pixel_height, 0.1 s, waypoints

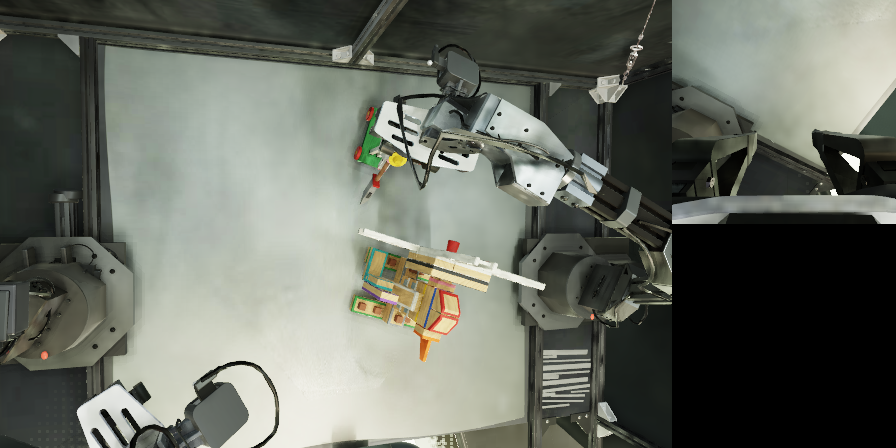R 243 573 94, 3 100 4, -95 1 32, 37. L -108 513 -253, 1 100 -5, 51 -5 -86, 50. Camera 711, 24 97 -4, 97 -24 0

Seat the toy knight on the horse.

R399151143499500500463 L153414198500500500499
